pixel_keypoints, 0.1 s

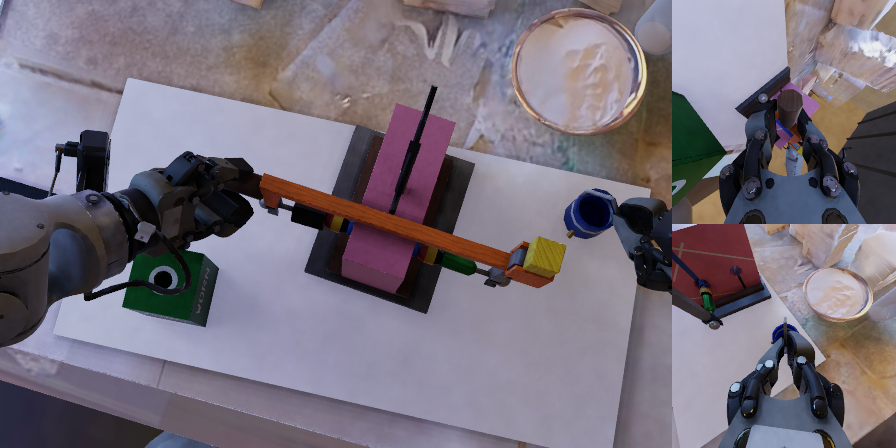R 286 -6 785, -62 -50 60, 70 -70 14, 4. L -96 -41 755, 65 -31 70, 23 -80 -56, 23. Camera 864, 0 -20 -98

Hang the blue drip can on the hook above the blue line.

R878562443772468446785448445 L300493500403424509400450491
